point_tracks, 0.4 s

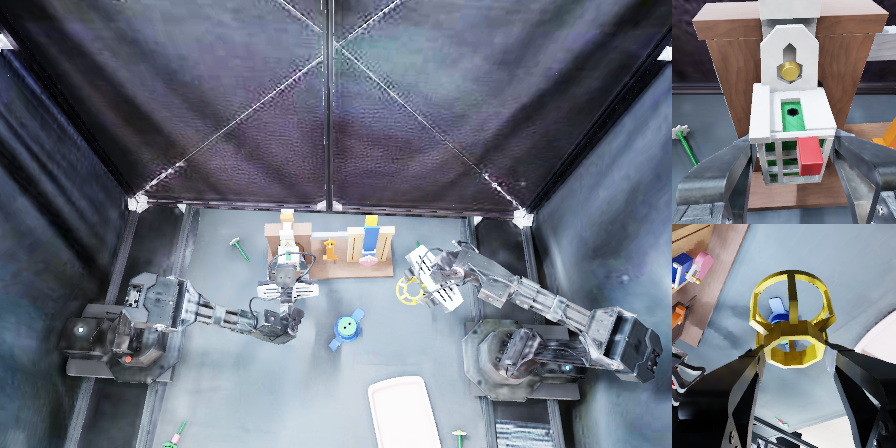R 185 154 1095, -28 36 89, 57 81 -15, 43. L -122 93 1220, -4 -74 67, 100 -3 2, 49. Camera 1267, 1 -44 -90
0: (438.6, 276.3, 0.988)
1: (406.5, 278.3, 1.100)
2: (422.3, 300.5, 1.091)
10: (288.0, 298.0, 1.139)
11: (302.8, 258.7, 1.220)
12: (276.4, 259.7, 1.219)

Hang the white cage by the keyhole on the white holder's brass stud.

0: (438.7, 276.3, 0.988)
1: (411.9, 285.8, 1.097)
2: (416.9, 292.8, 1.094)
10: (288.1, 295.5, 1.144)
11: (295.1, 256.9, 1.224)
12: (284.9, 257.1, 1.224)
